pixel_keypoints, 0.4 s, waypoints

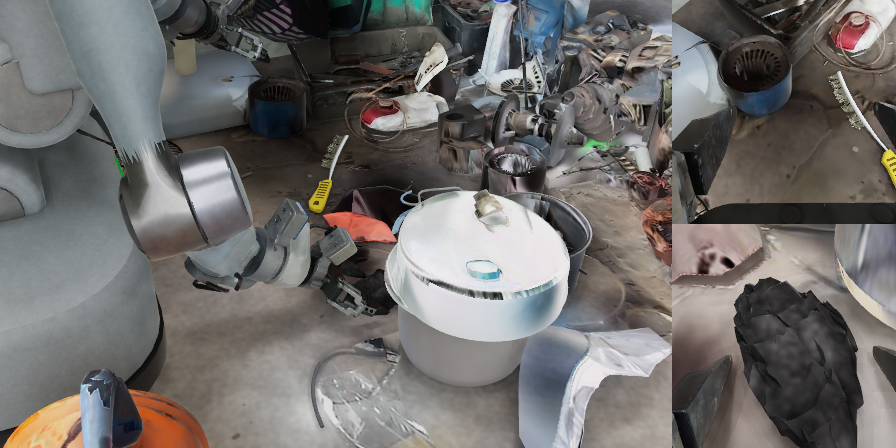R 64 112 1332, 76 30 58, 34 57 -75, 90. L -157 -305 1498, 40 15 90, 84 33 -43, 86. Camera 904, 0 -80 -60

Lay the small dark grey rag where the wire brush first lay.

R481573501527573498551633503 L378212500438259499390237501
